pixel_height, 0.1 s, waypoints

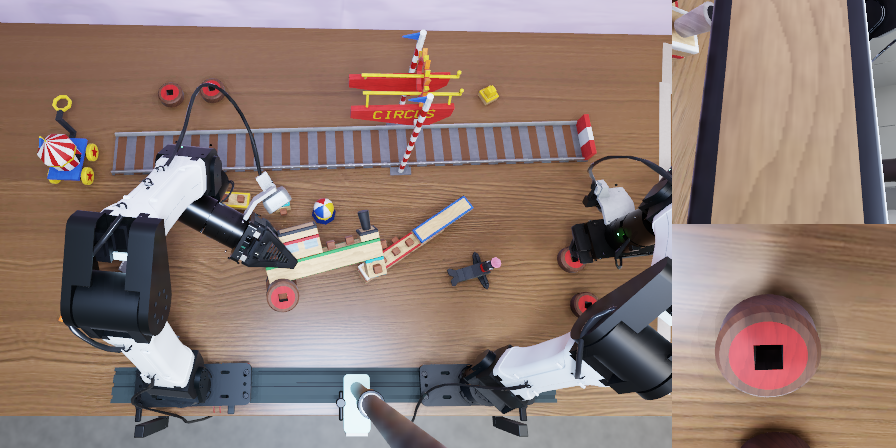R 495 826 201, 6 100 3, 99 -6 12, 79. L -59 756 161, 85 34 -39, 13 -87 -47, 31. Camera 912, 2 96 28, 100 -2 0

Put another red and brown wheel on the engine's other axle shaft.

R585254061497499506501 L289259156500500499469
